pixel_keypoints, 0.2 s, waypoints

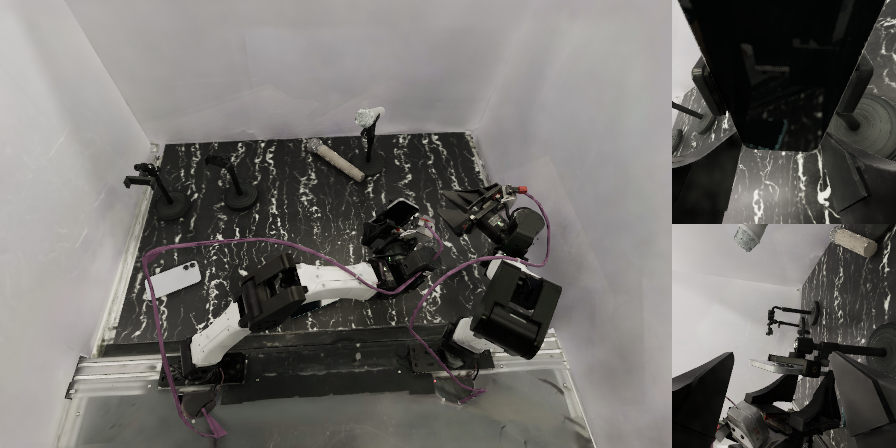R 276 -54 871, -58 -68 44, 13 46 88, 90. L 112 14 921, -11 -76 64, 80 31 51, 71. Camera 928, 0 -53 -85

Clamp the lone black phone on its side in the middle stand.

R647518500614450500607484500 L542562485535511479527496488
